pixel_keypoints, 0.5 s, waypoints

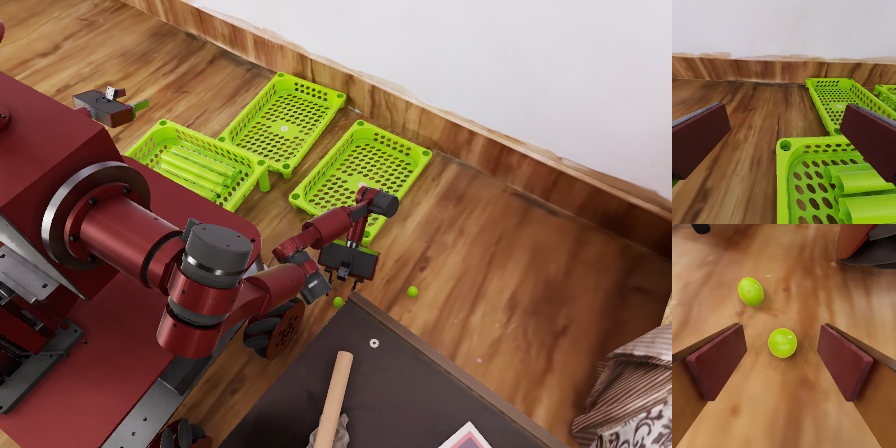R 11 198 1307, -23 94 23, -94 -28 19, 58. L -626 -389 1433, 49 -47 73, 86 42 -30, 92. Camera 1229, 0 -57 -82

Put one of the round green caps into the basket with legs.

R513556507509616510497610504
